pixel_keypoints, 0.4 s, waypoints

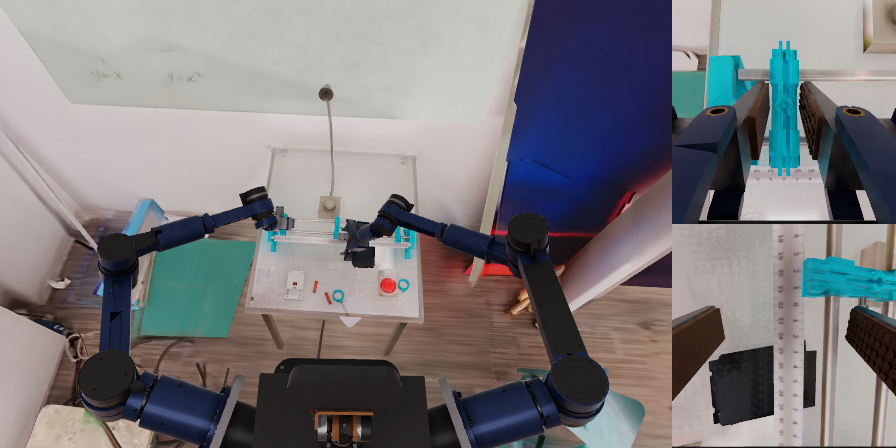R 26 63 1405, -31 17 94, 6 -98 19, 75. L -181 -4 1417, 1 0 100, 100 5 -1, 21. Camera 1334, 1 -50 -87

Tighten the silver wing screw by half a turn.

R519517503506547502508501503 L443498500453499500444498500
